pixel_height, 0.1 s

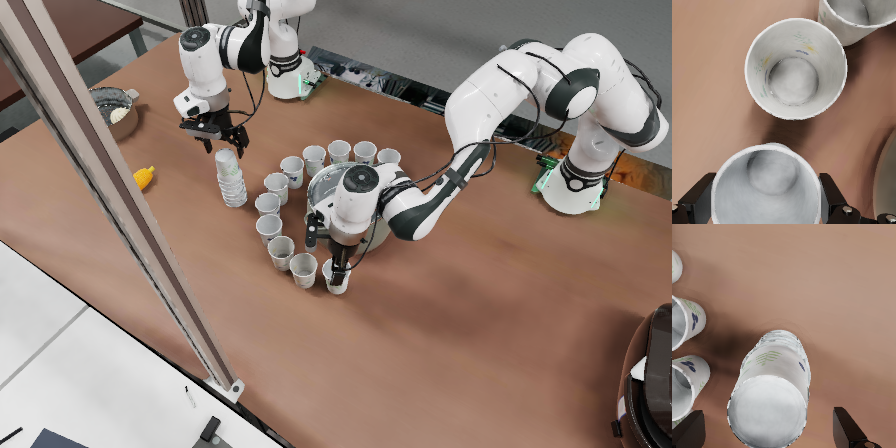R -317 903 940, 0 100 0, -98 -1 22, 89. L -7 1000 613, -16 99 1, 5 -1 100, 72. Camera 1090, 0 80 61, 100 1 0

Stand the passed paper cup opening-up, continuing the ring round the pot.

R226159174500498500500 L332276074499501502460
